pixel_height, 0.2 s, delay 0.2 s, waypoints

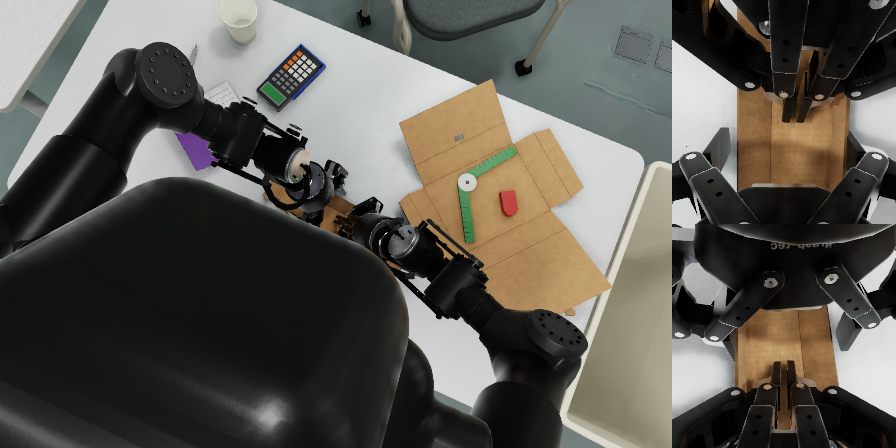R 10 1029 175, -44 84 32, 55 -2 83, 8. L -9 1036 194, 26 96 -14, -47 0 -88, 87. Camera 1047, 0 99 16, 100 0 0

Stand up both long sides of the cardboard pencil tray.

R342224015499500499499 L329215012500500500491
